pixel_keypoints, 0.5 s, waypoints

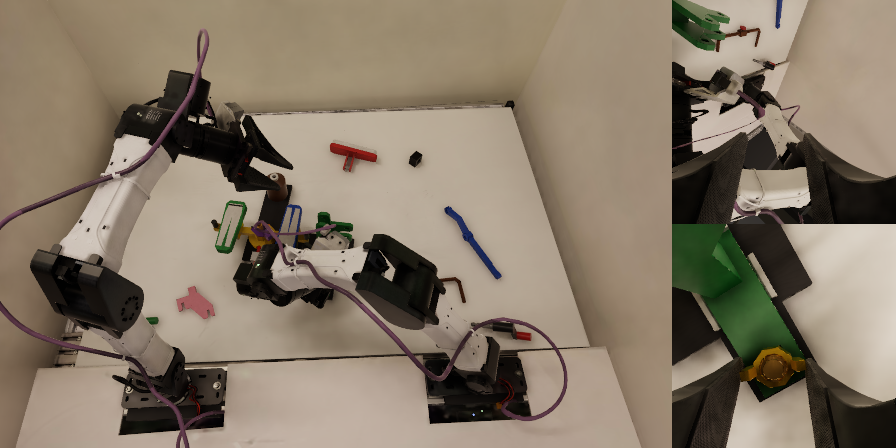R -36 129 974, 44 -13 89, 78 54 -31, 50. L -102 -91 777, 79 14 60, 52 -69 -51, 46. Camera 945, -1 -51 -86

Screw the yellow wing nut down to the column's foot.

R456608503470570506499604499 L380401500453402498434447502
